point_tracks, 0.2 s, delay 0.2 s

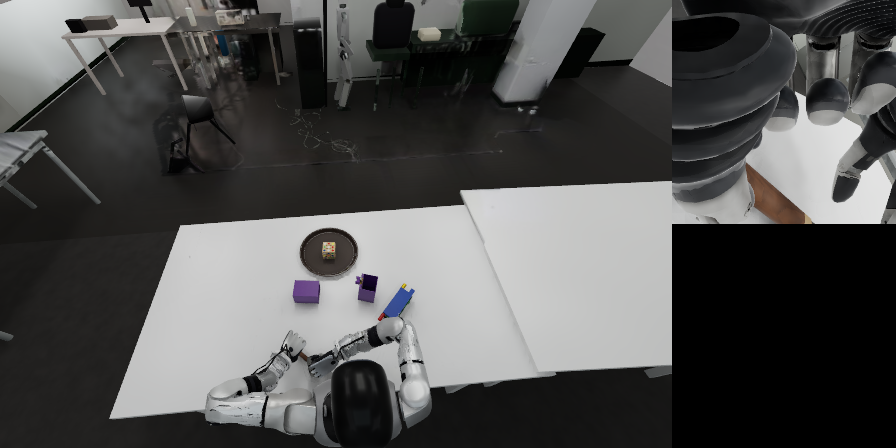R -78 483 953, -56 14 82, 58 -64 51, 28, tips -7 -80 131, -8 -121 131, 4 -79 86, 19 -84 84, 33 -87 74. L -146 445 970, -21 50 84, 57 -64 52, 28, tips -12 76 135, -14 117 134, -1 79 85, 14 83 83, 28 83 77. Camera 1062, -2 -64 -77
0: (332.5, 372.4, 0.855)
1: (309.3, 368.2, 0.941)
2: (317.8, 355.9, 0.966)
3: (-0.007, -0.080, 0.131)
4: (-0.008, -0.121, 0.131)
5: (0.004, -0.079, 0.086)
6: (0.019, -0.084, 0.084)
7: (0.033, -0.087, 0.074)
10: (298.1, 344.8, 0.869)
11: (299.2, 343.2, 0.983)
12: (290.5, 355.0, 0.958)
13: (-0.012, 0.076, 0.135)
14: (-0.014, 0.117, 0.134)
15: (-0.001, 0.079, 0.085)
16: (0.014, 0.083, 0.083)
17: (0.028, 0.083, 0.077)

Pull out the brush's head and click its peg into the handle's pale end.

0: (332.2, 373.0, 0.851)
1: (308.4, 368.9, 0.935)
2: (316.5, 356.9, 0.959)
3: (-0.007, -0.079, 0.131)
10: (298.1, 344.7, 0.869)
11: (299.5, 342.7, 0.984)
12: (290.1, 355.5, 0.957)
14: (-0.014, 0.116, 0.134)
